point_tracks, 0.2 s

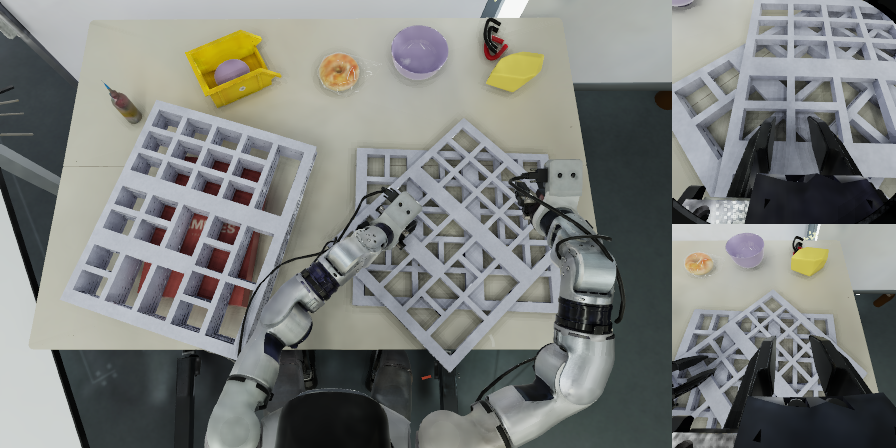R 335 -68 723, -1 -58 81, 100 -2 0, 34. L 147 -17 868, 58 -34 74, 68 70 -21, 34. Camera 880, -1 -26 -97
0: (559.8, 225.4, 0.626)
1: (513.3, 185.3, 0.723)
2: (544.4, 184.8, 0.723)
10: (377.3, 236.6, 0.779)
11: (415.9, 225.0, 0.862)
12: (397.4, 206.9, 0.873)

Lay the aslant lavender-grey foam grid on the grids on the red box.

0: (559.8, 225.5, 0.626)
1: (513.1, 185.3, 0.723)
2: (544.7, 184.8, 0.723)
10: (376.5, 238.3, 0.786)
11: (415.0, 226.7, 0.869)
12: (396.3, 208.3, 0.880)
